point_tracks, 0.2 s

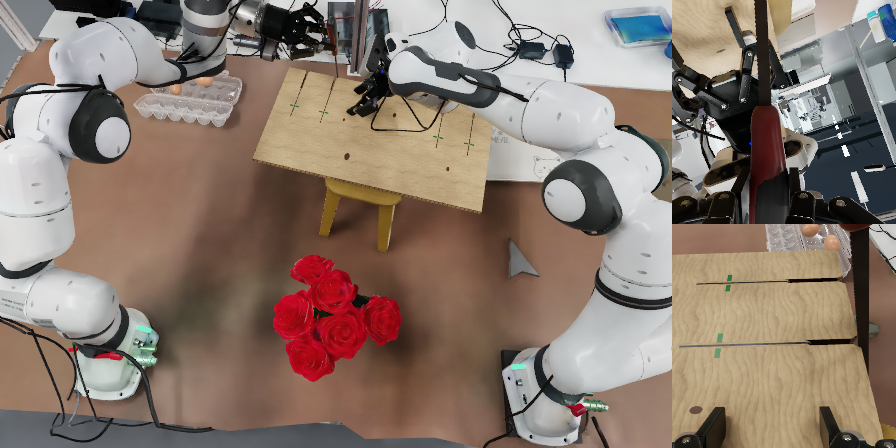R 48 -324 1206, -63 18 76, 27 -86 43, 71. L -9 -436 1086, 96 27 6, 26 -96 10, 30. Camera 1196, 2 -44 -90
0: (386.5, 82.3, 1.115)
1: (349.9, 114.4, 1.187)
2: (358.4, 88.7, 1.226)
10: (283.2, 26.0, 1.078)
11: (334.8, 31.1, 1.088)
12: (329.3, 50.3, 1.083)

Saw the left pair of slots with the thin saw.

0: (385.3, 85.6, 1.130)
1: (349.0, 117.1, 1.200)
2: (357.1, 91.8, 1.239)
10: (280.2, 28.6, 1.074)
11: (330.5, 39.1, 1.083)
12: (328.4, 46.9, 1.081)
